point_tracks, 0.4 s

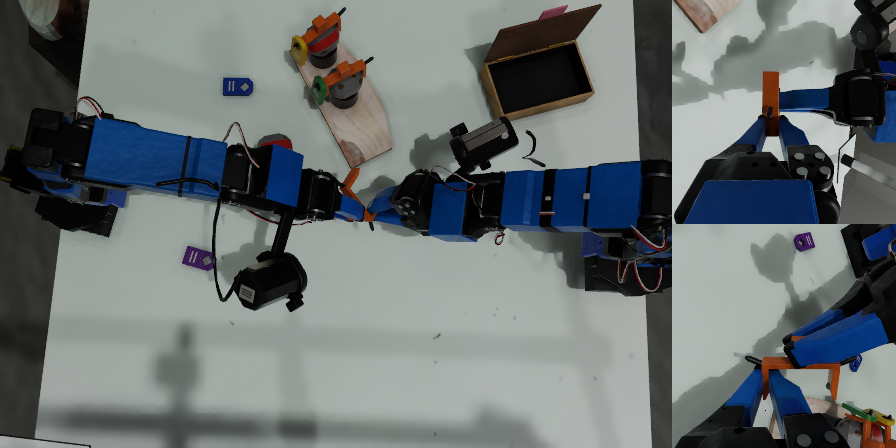R 42 -25 646, -70 1 71, -54 -66 -52, 4. L 21 -14 622, 70 20 69, 70 -2 -71, 11. Camera 722, 0 -16 -99
0: (463.3, 197.6, 0.560)
1: (378.2, 209.3, 0.652)
2: (367.4, 194.8, 0.639)
10: (270.2, 184.0, 0.539)
11: (365.6, 210.7, 0.611)
12: (345.0, 211.6, 0.633)

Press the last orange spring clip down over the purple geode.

0: (463.3, 197.6, 0.560)
1: (381.3, 213.4, 0.656)
2: (364.2, 190.6, 0.636)
10: (270.2, 184.0, 0.539)
11: (361.8, 210.9, 0.615)
12: (348.6, 211.5, 0.629)
